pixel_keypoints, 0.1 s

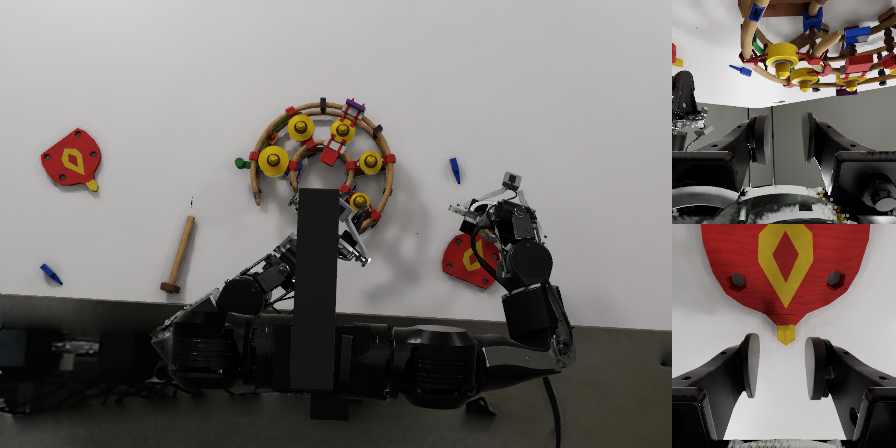R 283 3 1544, 7 -1 100, -92 -39 6, 37. L 32 -35 1442, 55 -59 60, -76 -65 5, 31. Camera 1560, 0 -15 -99

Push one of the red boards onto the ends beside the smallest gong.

R659505503666512503635493503 L480532500506454500530486500
